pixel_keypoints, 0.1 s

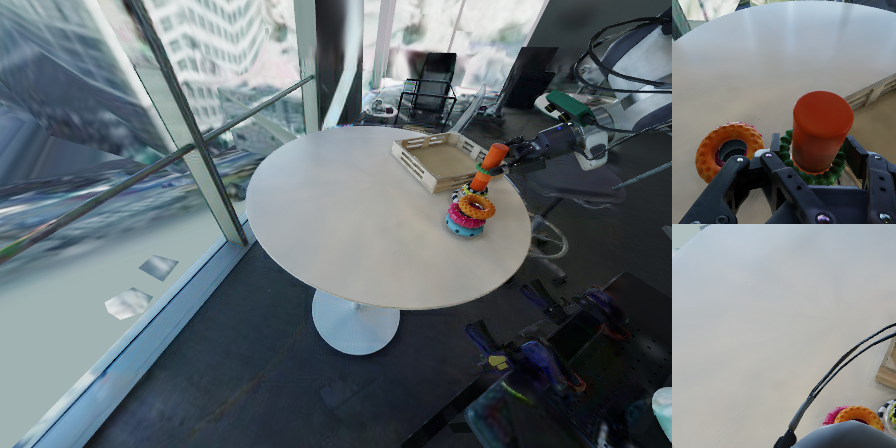R 420 -159 618, -82 28 49, 19 -68 71, 63. Camera 466, 2 -69 -72

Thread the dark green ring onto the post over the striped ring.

R700398538649435550643415529
